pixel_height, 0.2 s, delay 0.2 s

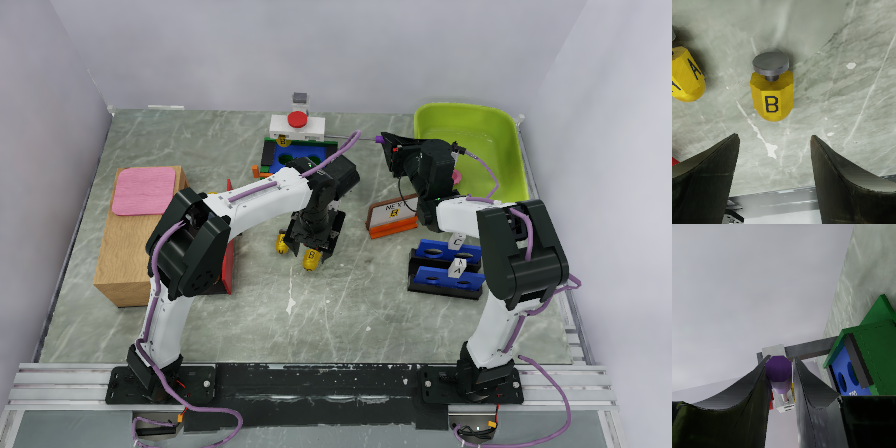R 145 766 679, -20 21 96, -1 98 -22, 16. L -23 880 445, 3 100 9, 95 0 -31, 57. Camera 946, 3 86 51, 100 -4 0

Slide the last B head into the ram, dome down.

R388139180500500500493 L309258048500500500501
